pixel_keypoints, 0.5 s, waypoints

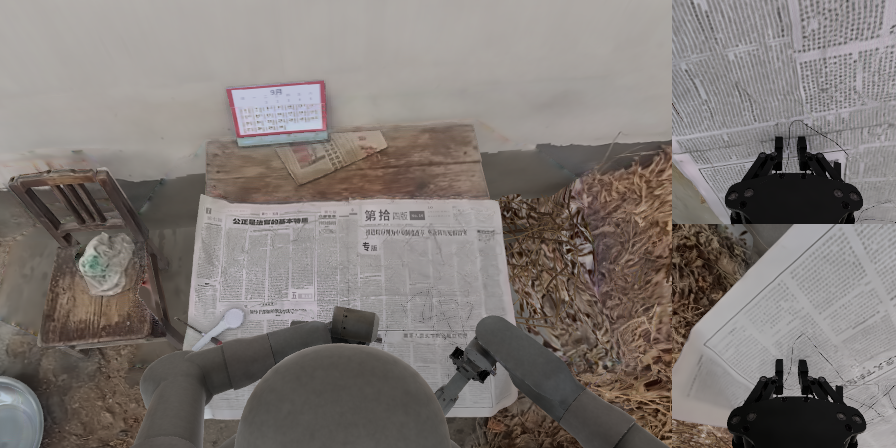R 289 328 1240, 1 44 90, -75 -59 30, 16. L 37 302 1276, 1 44 90, 18 -89 43, 15. Camera 1293, -1 -44 -90

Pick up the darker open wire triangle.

R639700500633724501622711500 L517677502516688500515702505
